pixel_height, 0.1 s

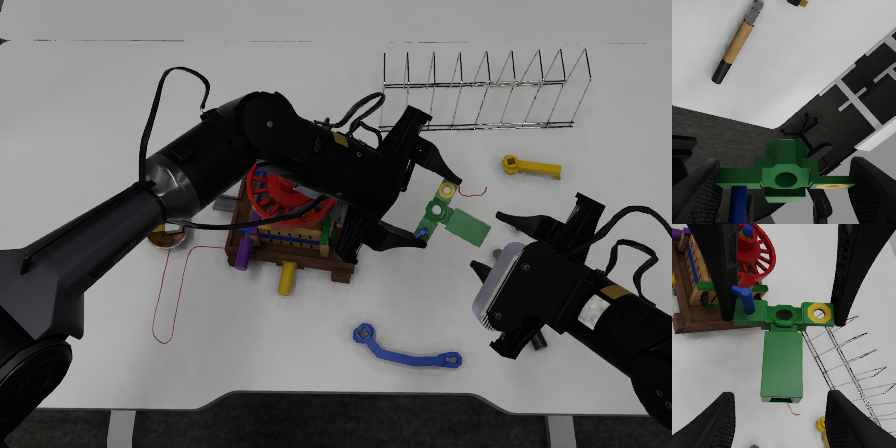R 158 599 249, -43 58 70, 45 -53 72, 49. L 95 607 296, 77 64 -2, 46 -53 72, 68. Camera 853, -1 91 42, 100 1 0

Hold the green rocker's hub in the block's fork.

R490240250501500503501 L430207246500500500459
